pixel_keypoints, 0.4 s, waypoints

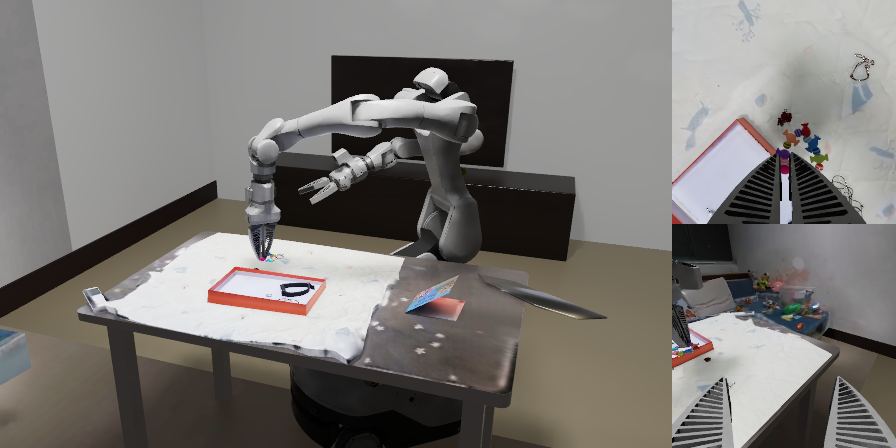R -105 -102 2181, -86 47 -20, -37 -31 88, 119. L -232 96 1872, -5 94 34, 87 -12 49, 10. Camera 808, 0 -94 -34

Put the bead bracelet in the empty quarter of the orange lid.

L418500475419555474413556476
